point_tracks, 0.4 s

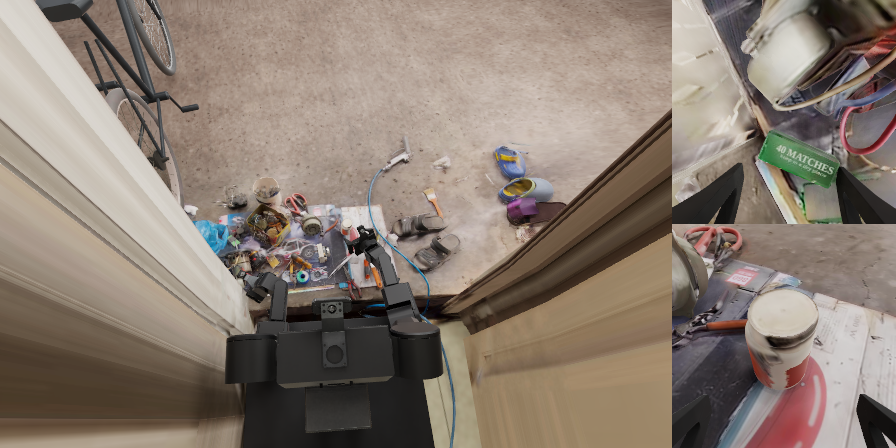R 82 50 1561, -48 -44 76, 84 -47 26, 90. L -335 278 1464, -45 33 83, 41 -75 51, 61. Camera 1438, 0 -49 -87
0: (369.2, 248.6, 1.470)
1: (344.0, 241.1, 1.547)
2: (364.5, 229.5, 1.575)
10: (263.8, 285.3, 1.364)
11: (260.9, 282.3, 1.485)
12: (250.7, 298.7, 1.443)

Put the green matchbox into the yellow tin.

0: (369.1, 248.7, 1.470)
1: (344.0, 241.2, 1.547)
2: (364.4, 229.5, 1.575)
10: (264.5, 284.8, 1.367)
11: (261.5, 281.8, 1.488)
12: (251.1, 298.3, 1.445)
